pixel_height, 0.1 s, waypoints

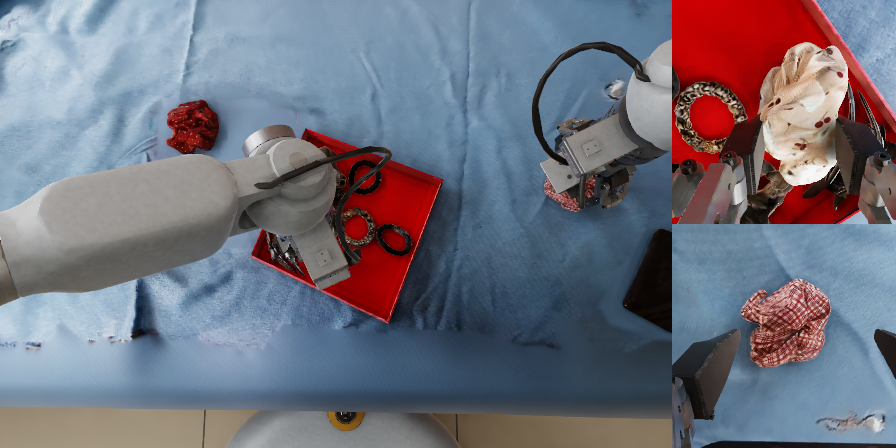R 332 763 220, 7 100 4, -42 -1 91, 85. L -45 804 113, 4 99 -10, -91 0 -42, 41. Camera 856, -2 98 19, 100 2 0

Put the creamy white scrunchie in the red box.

R579175093500500499505 L319250046501500500480
